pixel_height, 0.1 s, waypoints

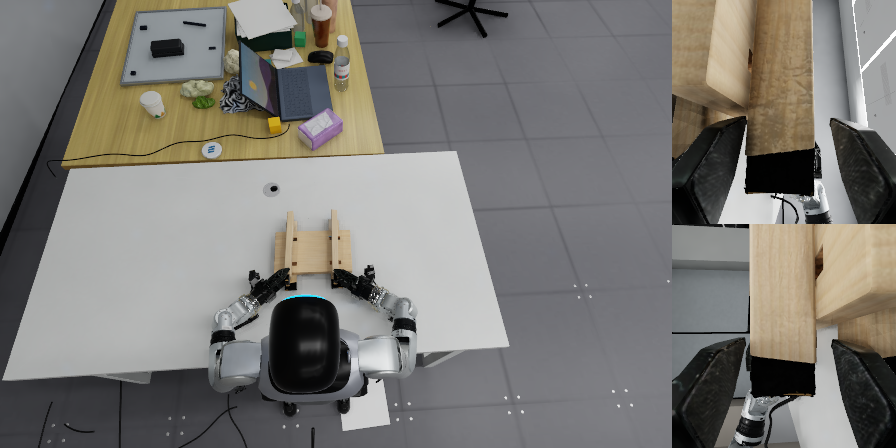R 16 1041 369, -84 11 53, 12 99 -3, 50. L -135 1035 370, 72 7 69, 10 -100 1, 50. Camera 1097, 1 89 46, 100 -1 0

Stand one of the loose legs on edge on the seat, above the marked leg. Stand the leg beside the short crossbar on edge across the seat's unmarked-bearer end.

R340279060501500500501 L285279062500501500499
